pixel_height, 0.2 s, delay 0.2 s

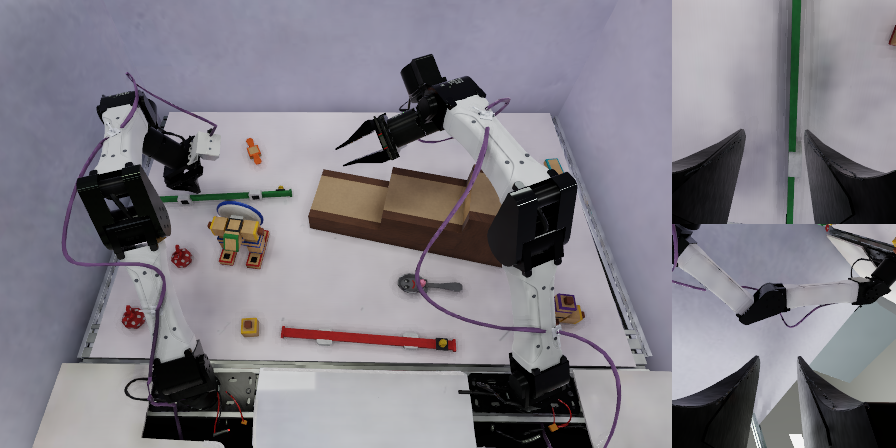R 8 577 490, -90 40 -15, 38 60 -70, 29. L -345 767 576, 52 85 9, 7 6 -100, 47. Camera 836, -2 86 51, 100 2 0

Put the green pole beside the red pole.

R346154259500500500501 L203188059492501494499
